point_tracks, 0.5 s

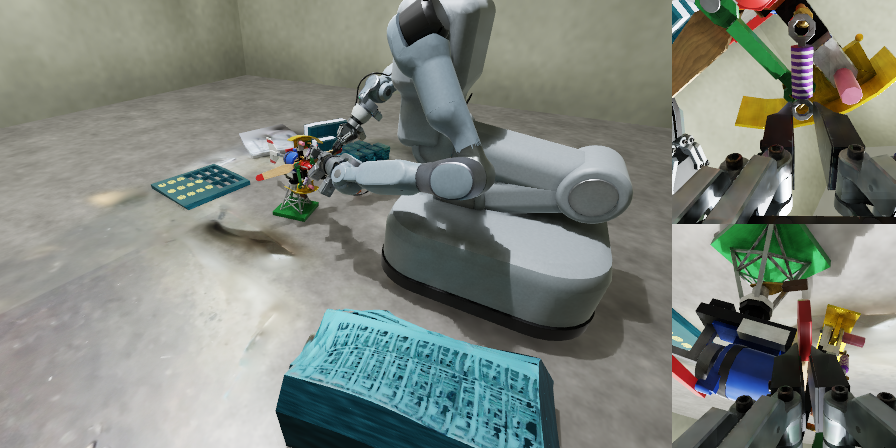R -14 -285 1376, -61 76 22, 53 59 -61, 5. L -84 -274 1242, -41 -48 78, -76 -30 -58, 13. Camera 770, 1 -84 -54
0: (351.2, 127.7, 1.350)
1: (331.0, 151.0, 1.384)
2: (334.2, 154.0, 1.369)
10: (325.4, 159.1, 1.149)
11: (308.9, 146.0, 1.233)
12: (316.2, 149.9, 1.252)

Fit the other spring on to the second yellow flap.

0: (351.2, 127.7, 1.350)
1: (331.3, 151.3, 1.382)
2: (333.9, 153.7, 1.370)
10: (324.2, 160.1, 1.152)
11: (309.3, 146.9, 1.238)
12: (313.6, 149.4, 1.250)
